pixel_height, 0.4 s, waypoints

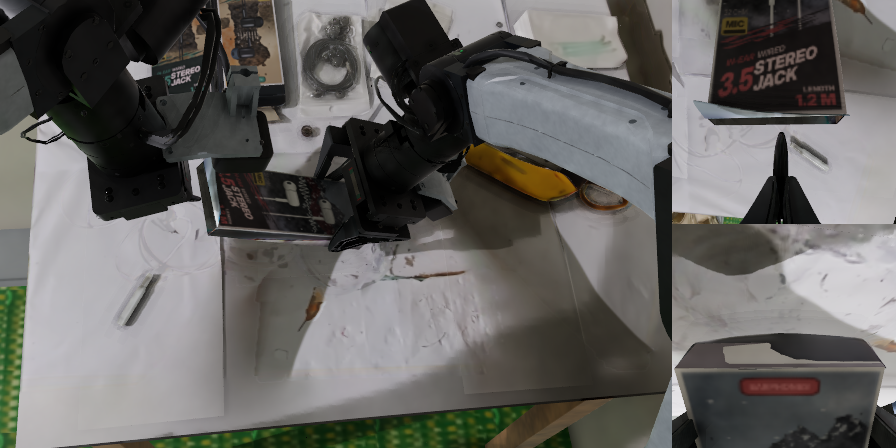R 31 657 297, -55 82 -15, 23 -2 -97, 70. L -113 543 262, 16 99 5, 22 1 -98, 6. Camera 713, 5 92 39, 100 -5 0

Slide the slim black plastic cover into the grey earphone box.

R333211056500500500496 L173188168501500502497
